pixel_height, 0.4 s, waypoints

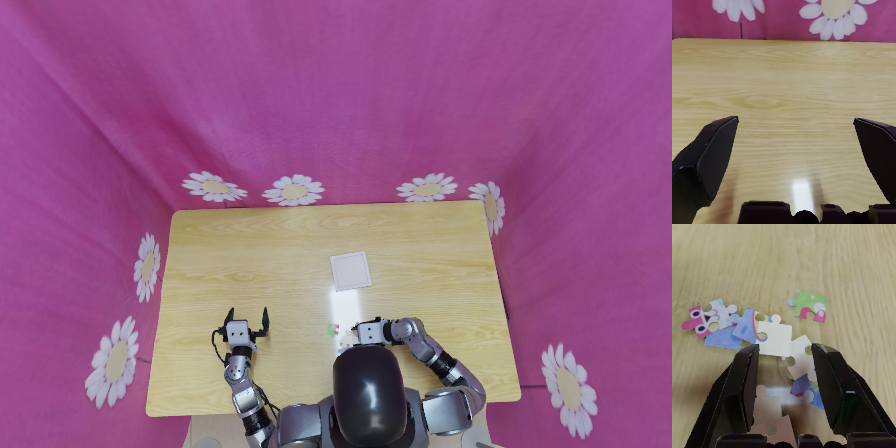R 44 1117 139, -77 64 -3, -9 -6 99, 36. L -242 1051 197, 1 31 95, 100 -2 0, 82. Camera 1151, -1 92 39, 100 1 0

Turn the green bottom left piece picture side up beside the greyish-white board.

R355339030492509508501 L249311099
